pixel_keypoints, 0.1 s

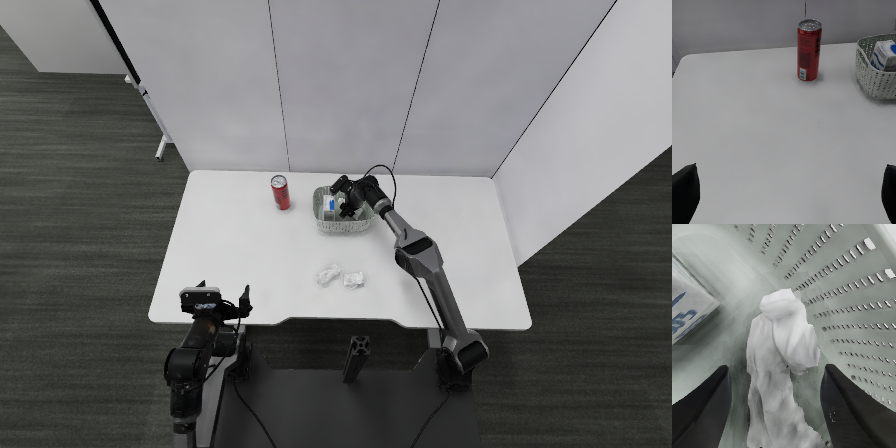R 49 -63 1225, -18 21 96, 62 -73 28, 49. L -271 157 835, 4 -50 87, 99 10 1, 100. Camera 1069, 2 -51 -86

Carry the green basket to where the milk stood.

R524451470508477473521452474 L370629479413582483367576489
